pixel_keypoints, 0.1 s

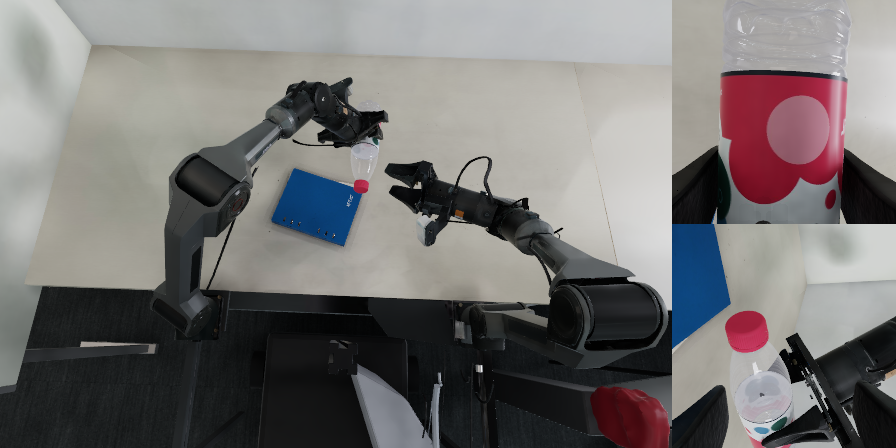R 117 -86 741, -83 -35 43, -23 -48 -84, 67. L 70 -198 847, 53 12 84, 84 -16 -51, 60. Camera 878, 1 -29 -96

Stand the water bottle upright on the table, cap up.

R612467511557459506552427513 L503342495545362496517376493
